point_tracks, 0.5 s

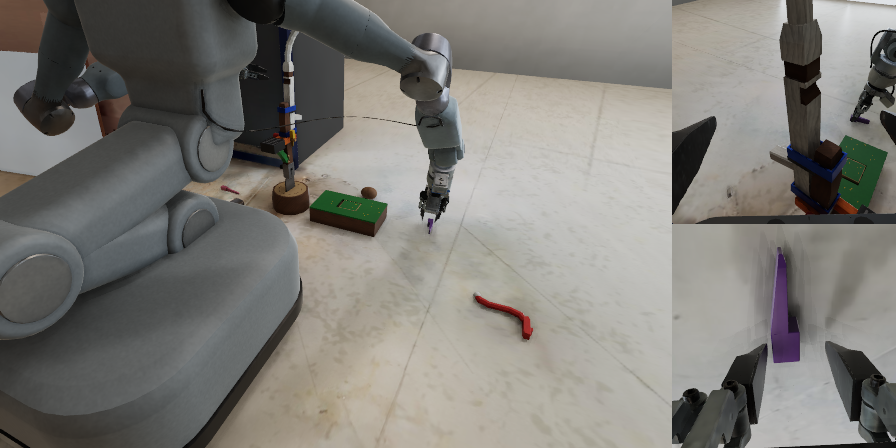R 315 -17 1343, 1 65 76, -97 -19 17, 40. L -212 -464 1236, 94 13 30, 19 53 -83, 101. Camera 755, 0 -83 -56
0: (435.6, 193.8, 1.252)
1: (438.0, 220.6, 1.338)
2: (420.0, 217.3, 1.348)
10: (228.3, 65.2, 1.200)
11: (268.8, 79.4, 1.186)
12: (266.9, 70.8, 1.286)

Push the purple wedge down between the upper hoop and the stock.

0: (437.0, 196.1, 1.253)
1: (433.4, 221.7, 1.342)
2: (427.4, 220.6, 1.346)
